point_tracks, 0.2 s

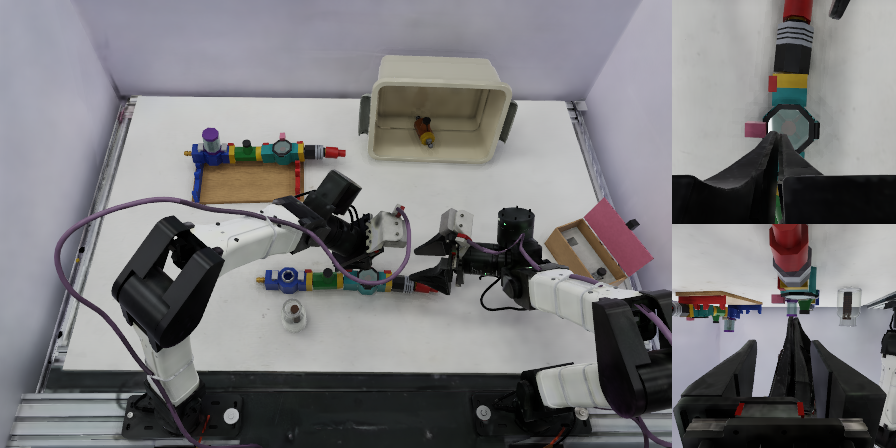R 153 73 958, -94 -6 34, -23 84 -49, 52. L 61 77 981, 70 36 62, 2 85 -52, 0. Camera 954, 1 -52 -85
0: (484.0, 268.8, 0.917)
1: (420.5, 246.6, 0.976)
2: (414.6, 280.4, 0.940)
10: (323.3, 242.8, 0.907)
11: (368.1, 268.7, 0.976)
12: (367.5, 259.4, 0.986)

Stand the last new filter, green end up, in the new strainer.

0: (499.7, 274.7, 0.893)
1: (441.6, 251.8, 0.979)
2: (428.3, 278.7, 0.936)
